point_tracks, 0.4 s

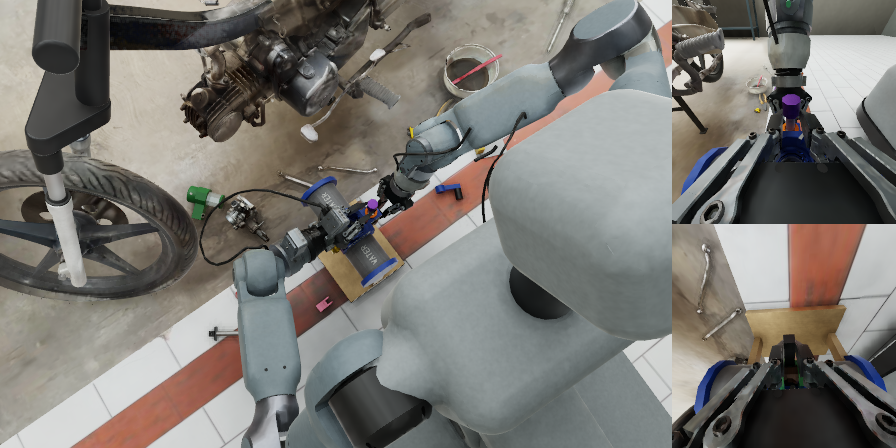R 105 -23 1309, -32 47 82, 58 78 -23, 16. L 74 -35 1181, 76 -45 46, 59 78 -22, 22. Camera 1376, 0 -25 -97
0: (399.5, 188.6, 1.210)
1: (374.6, 208.8, 1.313)
2: (383.4, 220.3, 1.305)
10: (327.6, 233.1, 1.125)
11: (375.4, 215.6, 1.177)
12: (363.9, 200.9, 1.186)

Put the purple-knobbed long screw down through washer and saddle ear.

0: (399.5, 188.6, 1.210)
1: (376.5, 211.4, 1.311)
2: (381.4, 217.8, 1.306)
10: (327.6, 233.0, 1.125)
11: (377.5, 218.2, 1.175)
12: (361.8, 198.2, 1.187)
